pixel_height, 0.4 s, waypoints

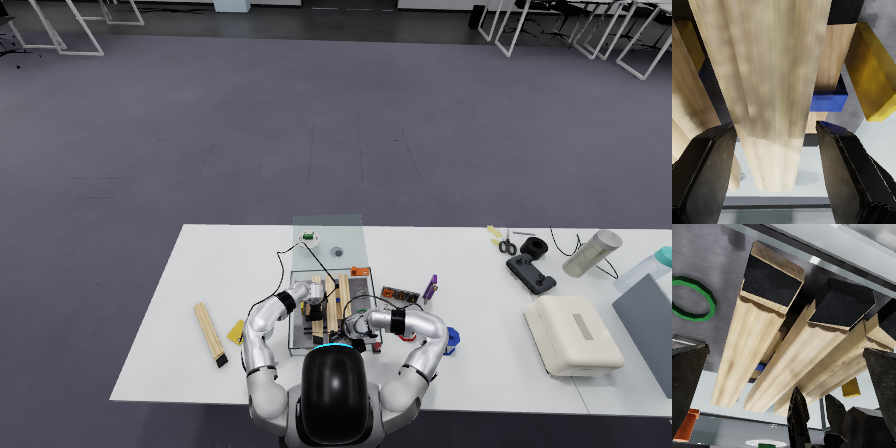R 45 920 353, -14 94 31, -90 1 -43, 79. L -53 962 472, -2 94 34, -100 0 -7, 41. Camera 1027, 1 76 65, 100 -2 0

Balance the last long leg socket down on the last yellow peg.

R345329107500500500501 L316297110500501499499
